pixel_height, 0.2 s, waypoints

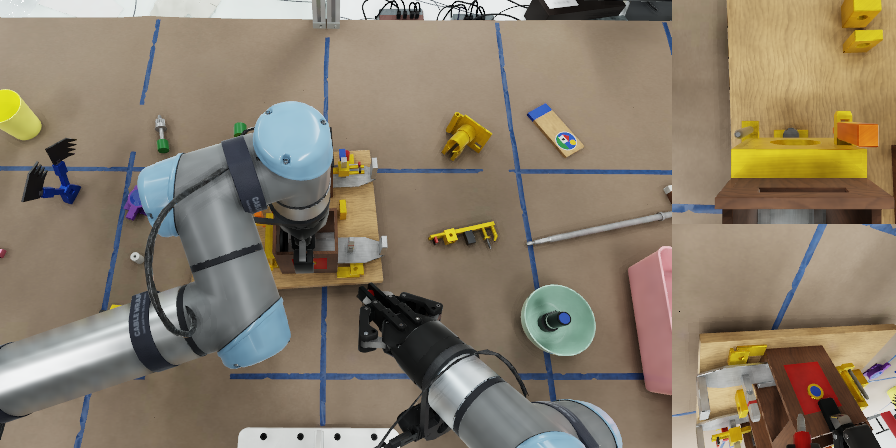R 52 610 118, -49 58 65, -87 -35 -35, 13. L -46 675 225, -2 100 1, -3 -1 100, 77. Camera 796, 1 94 35, 100 -1 0

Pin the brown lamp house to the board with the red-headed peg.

R370295186500500500487 L305237121500496500460
